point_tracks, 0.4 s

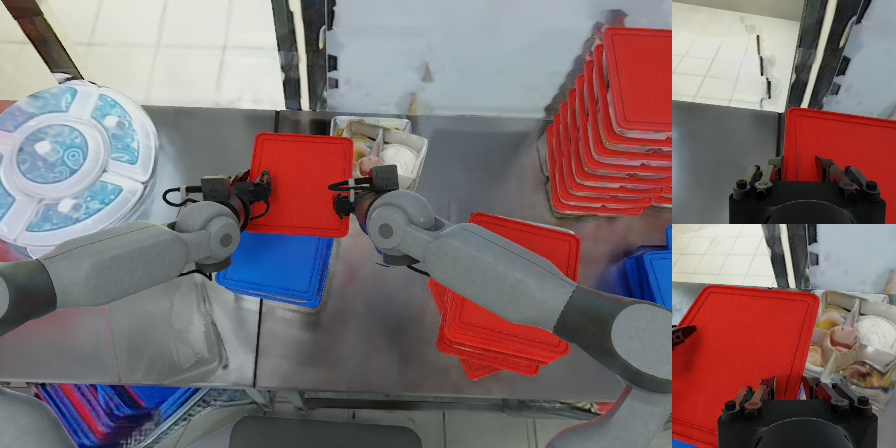R 17 -54 1133, -27 -17 95, 96 -14 25, 33. L -155 -102 1157, 13 -44 89, 99 -3 -16, 38. Camera 1261, 0 -41 -91
0: (364.1, 205.1, 1.020)
1: (331.6, 198.0, 1.127)
2: (357.6, 194.6, 1.140)
10: (240.9, 196.2, 1.051)
11: (271.7, 171.7, 1.153)
12: (243.6, 173.0, 1.162)

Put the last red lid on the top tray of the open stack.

0: (365.4, 202.6, 1.021)
1: (333.0, 195.8, 1.129)
2: (358.0, 192.8, 1.142)
10: (249.4, 193.0, 1.054)
11: (280.7, 169.4, 1.155)
12: (253.8, 170.0, 1.165)
